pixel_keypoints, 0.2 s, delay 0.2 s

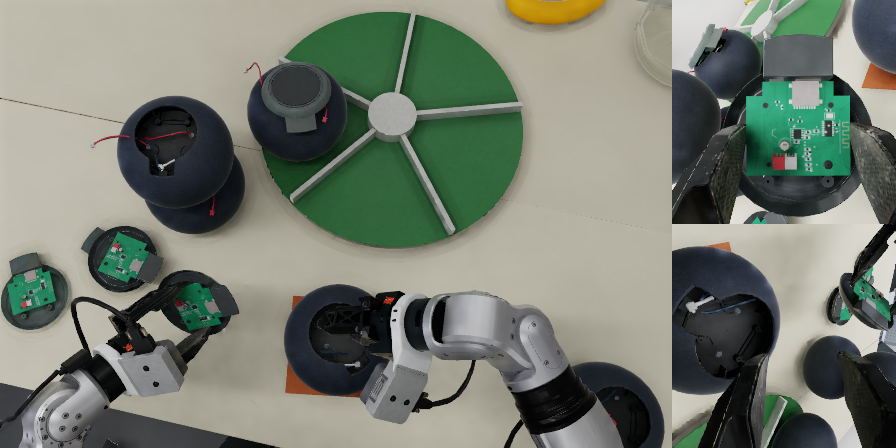R 5 113 670, -70 15 70, -70 -35 -62, 38. L -165 98 709, 63 -52 58, 36 86 37, 56. Camera 842, 0 -33 -95

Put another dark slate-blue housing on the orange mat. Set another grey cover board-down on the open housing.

R649644471544678440514622402 L333696527445649447425595432
